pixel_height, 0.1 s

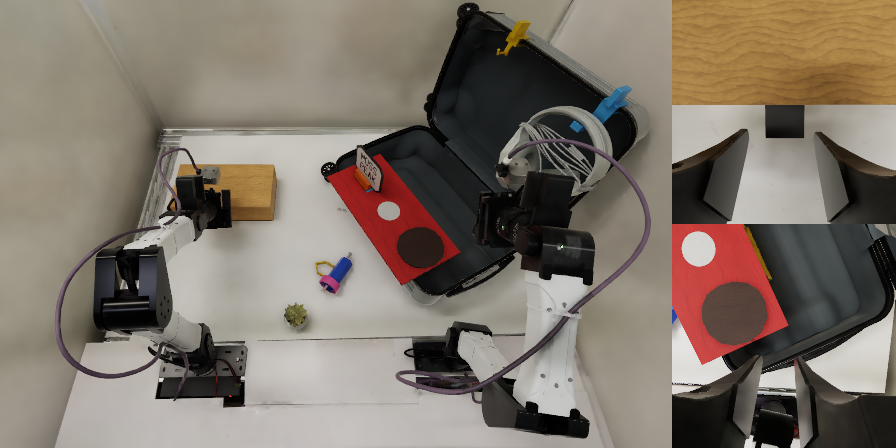R 313 642 380, -4 71 71, 100 0 5, 29. L -321 878 550, -2 72 69, 100 0 2, 58. Camera 950, 1 86 52, 100 -2 0

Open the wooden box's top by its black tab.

R485228308500500500501 L217214078503501501501
